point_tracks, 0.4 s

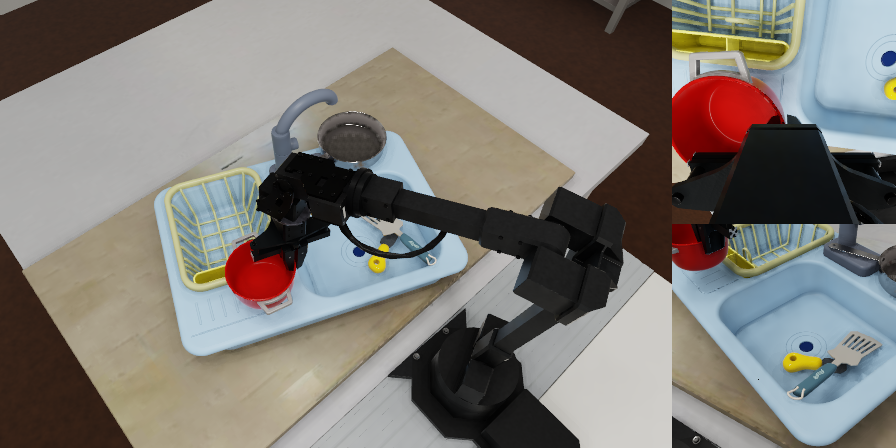R -56 43 673, -7 60 80, 90 -31 31, 4. Camera 736, 0 -56 -83
0: (291.7, 197.3, 0.577)
1: (282.6, 261.0, 0.669)
2: (300.4, 254.7, 0.676)

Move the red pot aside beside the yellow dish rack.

0: (285.3, 217.1, 0.585)
1: (278.9, 276.1, 0.678)
2: (293.2, 270.6, 0.685)
